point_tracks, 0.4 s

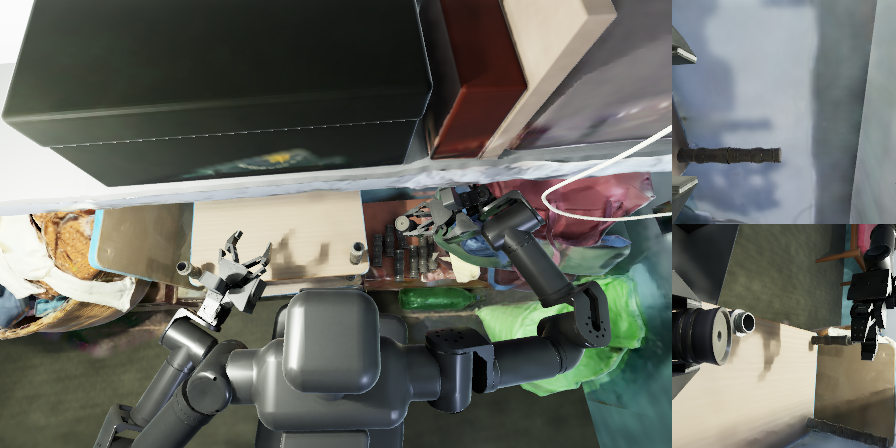R 195 6 942, -85 31 43, -18 -93 32, 37. L -216 35 907, 39 -87 30, 92 37 -14, 83. Camera 1113, -1 -33 -94
0: (448.4, 212.3, 0.891)
1: (408.3, 235.5, 0.933)
2: (403.4, 216.7, 0.951)
10: (234.4, 277.7, 0.871)
11: (272.9, 244.0, 0.900)
12: (239.1, 229.8, 0.914)

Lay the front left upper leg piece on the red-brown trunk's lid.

0: (450.4, 228.6, 0.960)
1: (417.6, 243.1, 1.044)
2: (416.5, 237.0, 1.050)
10: (234.3, 277.7, 0.871)
11: (272.9, 244.0, 0.900)
12: (238.9, 229.7, 0.914)
